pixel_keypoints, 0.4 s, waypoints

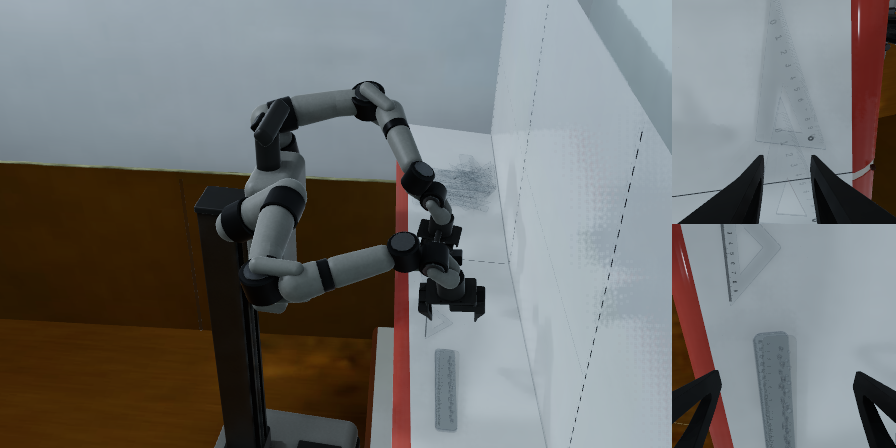R 250 196 1577, 16 67 72, 98 0 -21, 89. L 247 85 1846, -5 77 64, -96 -21 18, 32. Base. Camera 1170, 0 -83 -56

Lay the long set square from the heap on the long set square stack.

R614585500591636500642637500 L605509488589560488607566489 B500500500
